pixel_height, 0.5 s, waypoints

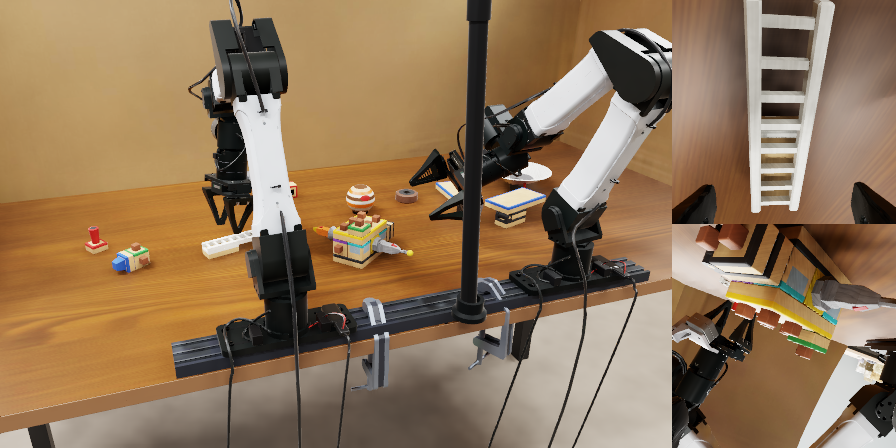R 165 401 1036, -90 42 -13, 29 34 -90, 95. L -209 458 1053, -9 98 -16, 61 -7 -79, 64. Camera 517, 0 40 92, 100 1 0

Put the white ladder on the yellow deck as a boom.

R426197116500500500501 L220216077514506490501
